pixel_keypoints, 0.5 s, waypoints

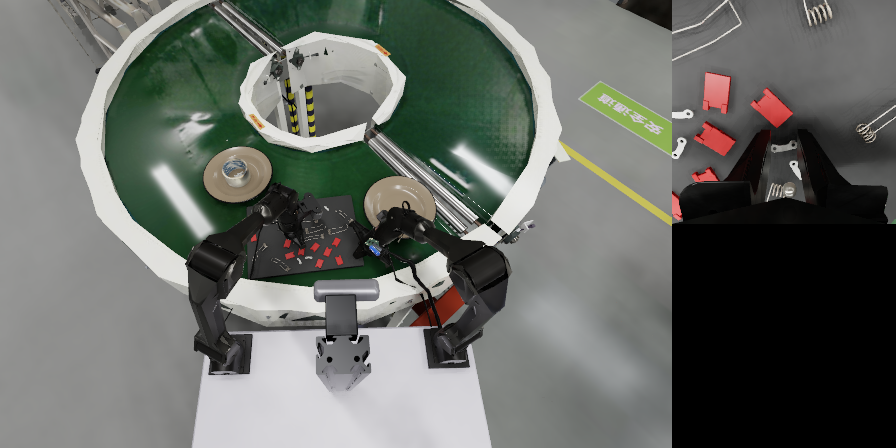R 63 93 1042, -44 45 78, -65 -76 6, 0. L -134 39 1075, 0 45 89, -53 -76 38, 20. Camera 997, 0 -46 -89

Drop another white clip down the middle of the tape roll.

R542524511523553511519545511 L452488473456511473459519479
